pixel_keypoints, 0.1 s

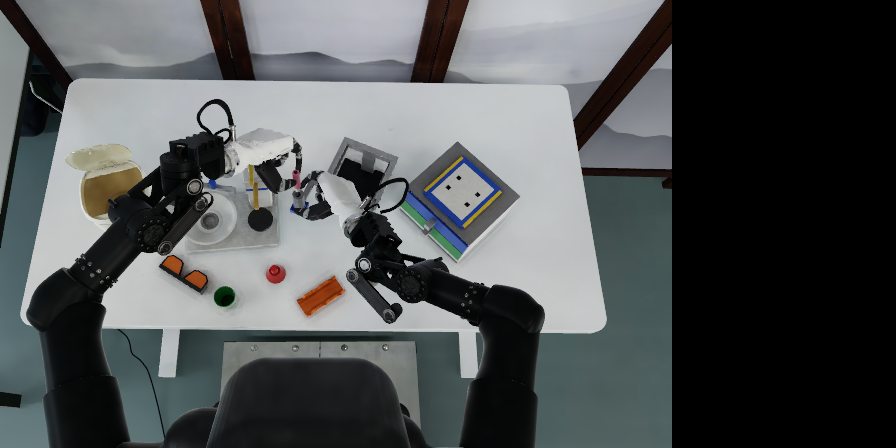R -74 -50 1112, -94 -1 35, 14 -93 35, 43, tips -55 120 178, -61 184 194, -61 125 142, -81 131 131, -100 135 121. L -72 -84 1020, 65 51 57, 39 -86 33, 12, tips 44 115 193, 51 158 205, 49 121 147, 71 121 140, 92 120 134. Camera 1165, 1 -36 -93

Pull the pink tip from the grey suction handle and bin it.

R525463499466488498471441499t500501500i500500500 L413374500464425498459438502t500500500i500500500
